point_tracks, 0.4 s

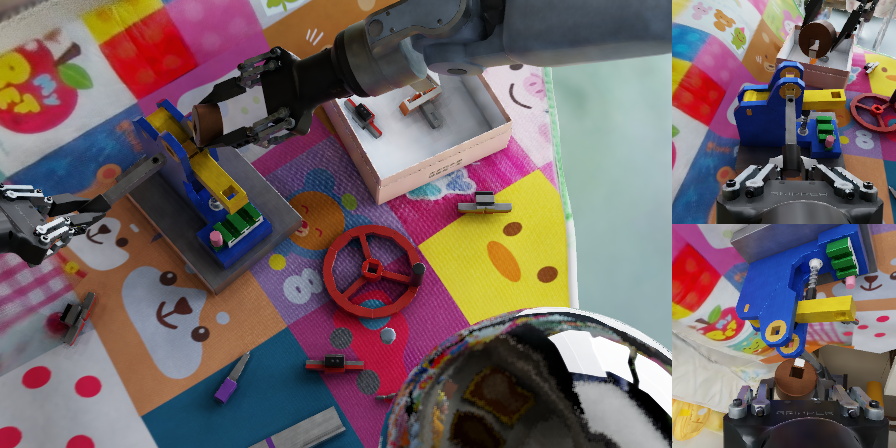R -137 -107 990, -86 28 42, 20 95 -23, 45. L -269 -16 1018, 52 -16 84, 67 68 -29, 20. Camera 1113, 0 -39 -92
0: (303.4, 85.5, 0.939)
1: (203.8, 96.4, 0.997)
2: (214.2, 152.5, 0.983)
10: (2.6, 228.0, 0.918)
11: (103.2, 222.0, 1.012)
12: (81.6, 197.6, 1.024)

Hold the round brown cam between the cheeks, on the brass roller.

0: (275.0, 53.9, 0.939)
1: (188.5, 106.1, 0.994)
2: (196.7, 122.2, 0.991)
10: (2.5, 228.3, 0.918)
11: (97.7, 216.1, 1.015)
12: (86.8, 203.9, 1.021)
